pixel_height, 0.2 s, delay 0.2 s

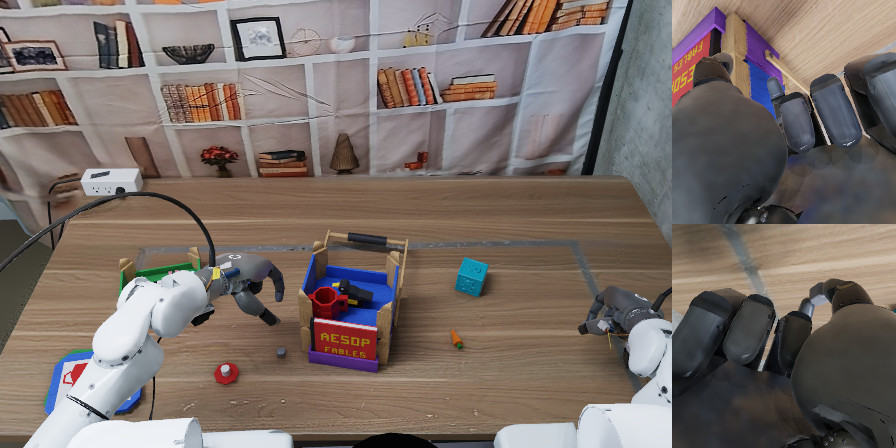R 462 870 646, -18 97 18, -72 0 -69, 15, tips -56 -152 229, -56 -176 229, -28 -136 138, -7 -141 132, 7 -152 120. L -123 818 648, 22 97 -2, 0 2 100, 42, tips -68 141 222, -67 193 221, -32 148 126, -15 158 120, 5 162 111. Camera 963, -1 68 73, 100 1 0

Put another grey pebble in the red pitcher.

R562317112500491500498m500500500 L277329091499504498503t500500500i500500500m500500500r500500500
